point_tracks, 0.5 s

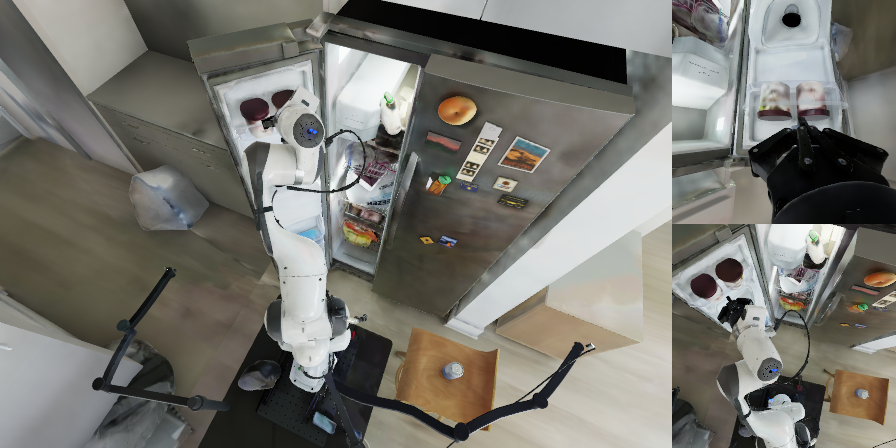R -170 -324 977, -32 -38 87, -93 31 -21, 1. Camera 2299, 0 -53 -85
0: (287.3, 120.8, 0.873)
1: (283.0, 116.1, 0.979)
2: (276.4, 117.7, 0.975)

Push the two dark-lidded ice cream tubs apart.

0: (286.1, 112.9, 0.864)
1: (280.2, 107.3, 0.967)
2: (273.7, 109.1, 0.963)
